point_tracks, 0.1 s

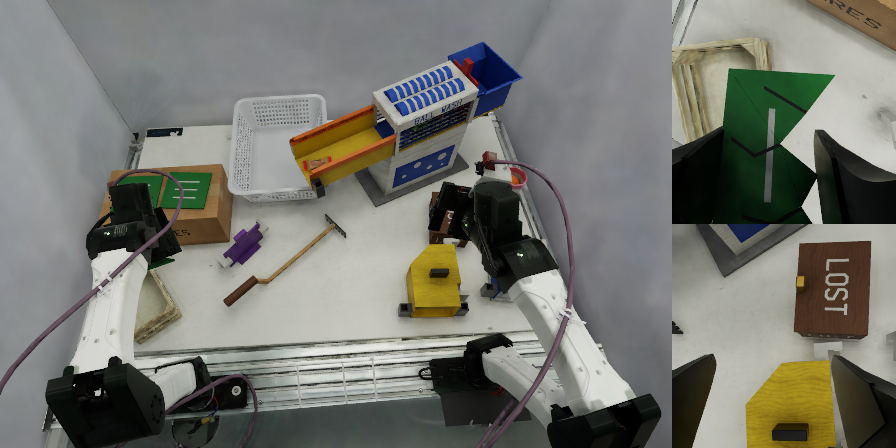R 248 -20 841, -6 -45 89, 98 14 14, 84. L -398 65 856, -40 3 92, 85 -37 38, 59. Camera 932, -1 -51 -86
0: (473.7, 242.5, 0.734)
1: (429.8, 211.1, 0.834)
2: (475.7, 218.2, 0.848)
10: (149.9, 256.7, 0.746)
11: (169.9, 247.0, 0.871)
12: (132.4, 261.5, 0.841)

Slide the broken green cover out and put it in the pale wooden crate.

0: (473.8, 242.5, 0.734)
1: (429.8, 211.0, 0.833)
2: (475.8, 218.1, 0.848)
10: (136.8, 264.0, 0.744)
11: (159.3, 259.2, 0.869)
12: (122.4, 271.2, 0.840)
